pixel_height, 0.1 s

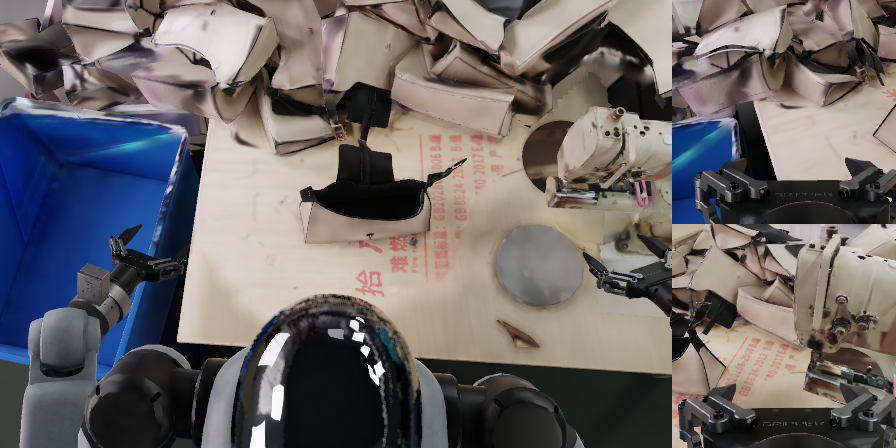R 480 917 273, -26 59 77, 95 2 31, 102. L -311 1052 328, 28 57 77, 94 1 -35, 102. Camera 1238, 2 95 32, 100 -2 0

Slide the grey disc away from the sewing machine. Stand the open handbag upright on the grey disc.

R603243301499510497500 L172232191500506500500
